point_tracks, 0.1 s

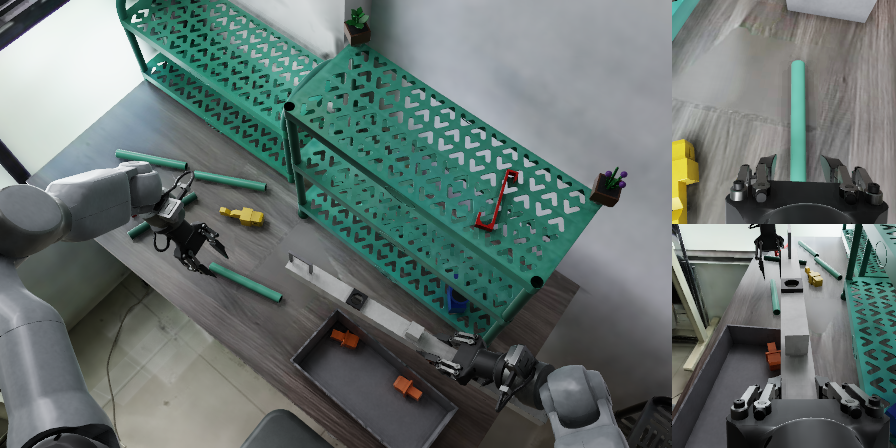R 171 232 1179, -67 -11 73, 53 -76 37, 34. L -261 93 1373, 46 56 69, -44 82 -38, 52. Camera 1320, 0 -43 -90
0: (478.0, 362.3, 1.091)
1: (418.7, 357.1, 1.169)
2: (432.1, 333.5, 1.189)
10: (185.4, 235.9, 1.290)
11: (210.9, 279.2, 1.359)
12: (227.3, 252.1, 1.386)

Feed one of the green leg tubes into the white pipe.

0: (478.0, 362.3, 1.091)
1: (422.9, 349.6, 1.175)
2: (427.9, 340.8, 1.182)
10: (184.7, 236.4, 1.291)
11: (210.0, 279.9, 1.360)
12: (226.6, 252.6, 1.387)
